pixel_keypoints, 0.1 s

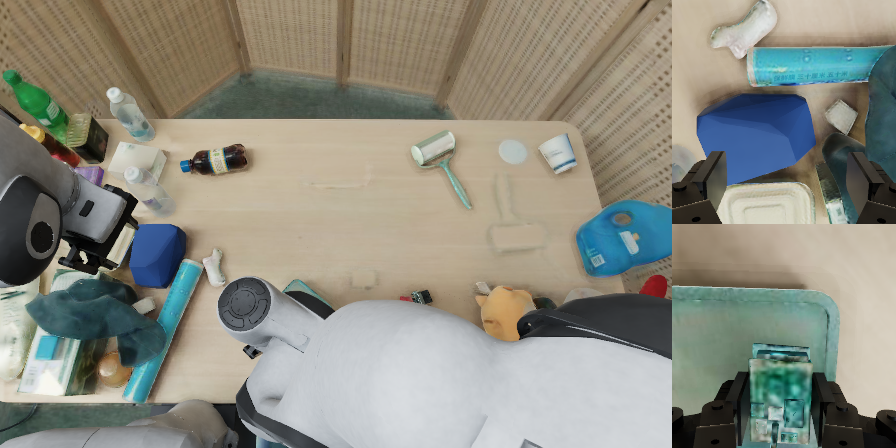R -116 217 798, 0 36 93, -66 70 -27, 32. L -368 33 673, -1 37 93, -31 88 -36, 63. Camera 884, 0 -36 -93

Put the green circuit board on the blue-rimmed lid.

R434649500456639504430681496 L244488500274561501297499499
